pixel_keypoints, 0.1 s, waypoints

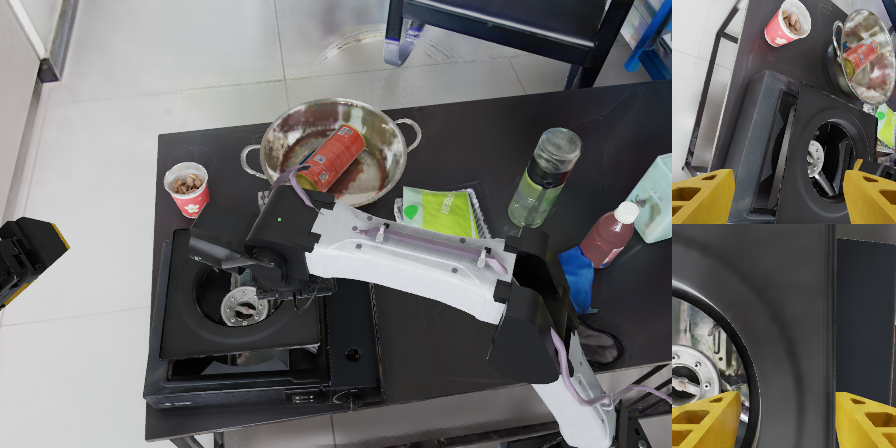R -53 71 760, 3 16 99, 99 -13 -1, 46. L -336 41 622, 30 -13 94, 77 -56 -32, 56. Camera 826, 0 -56 -83

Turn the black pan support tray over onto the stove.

R454585536457594530471591531 L121589500229524499188580501
